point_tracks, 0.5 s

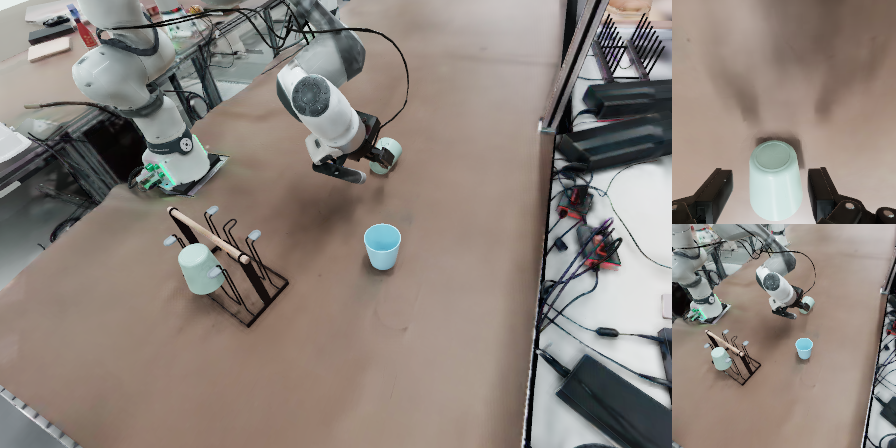R 94 -165 905, 37 14 92, -87 -30 40, 63. Camera 648, -12 -66 -74
0: (357.1, 145.9, 0.795)
1: (386.0, 165.3, 0.889)
2: (357.6, 158.2, 0.922)

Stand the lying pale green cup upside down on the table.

0: (365.4, 154.4, 0.848)
1: (392.0, 171.9, 0.942)
2: (364.9, 165.0, 0.975)
